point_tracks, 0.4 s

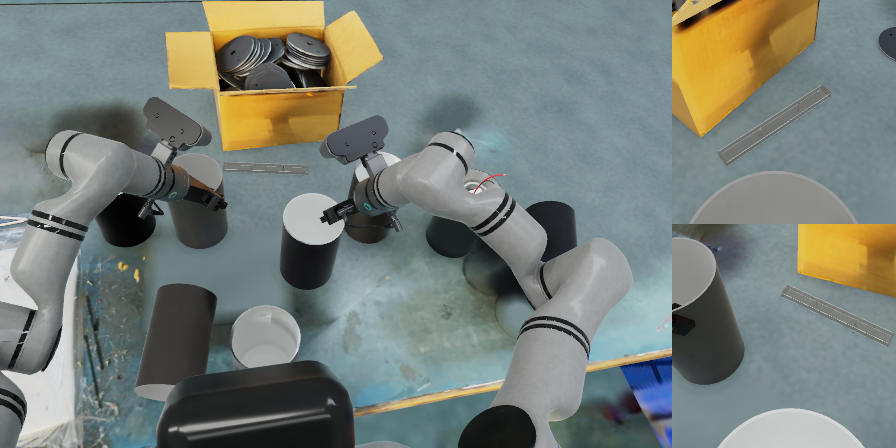R 0 -20 882, -38 14 91, 81 -42 40, 8. L -214 -50 896, 23 8 97, 81 54 -23, 9. Camera 889, 12 -55 -83
0: (365.9, 199.6, 0.772)
1: (329.1, 215.9, 0.876)
2: (342.4, 209.1, 0.888)
10: (178.0, 185.3, 0.779)
11: (220.3, 199.8, 0.893)
12: (208.0, 191.3, 0.899)

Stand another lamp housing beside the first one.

0: (357.6, 204.1, 0.788)
1: (324.5, 218.5, 0.894)
2: (333.9, 213.8, 0.902)
10: (176.9, 179.9, 0.768)
11: (218.0, 194.0, 0.882)
12: (209.3, 188.0, 0.887)
